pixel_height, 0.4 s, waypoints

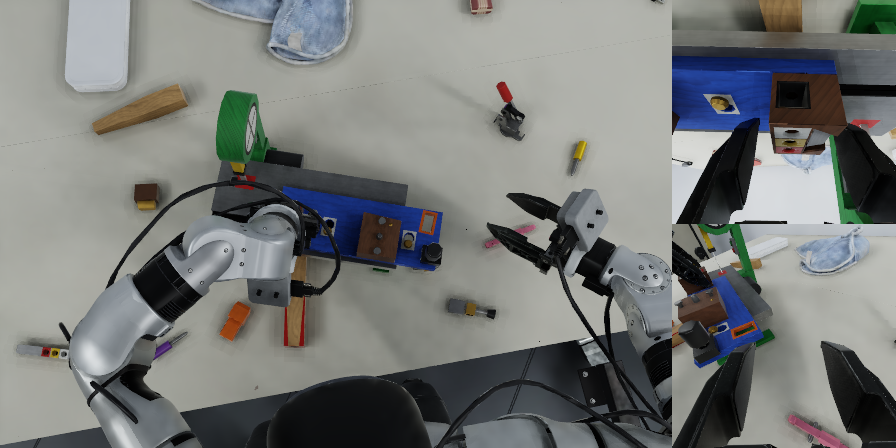R 209 814 228, -80 25 54, 59 18 79, 44. L -58 833 233, 9 88 47, -99 1 17, 49. Camera 926, 0 97 26, 100 0 0

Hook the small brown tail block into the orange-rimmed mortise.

R506214112500500500501 L287216116502499499501
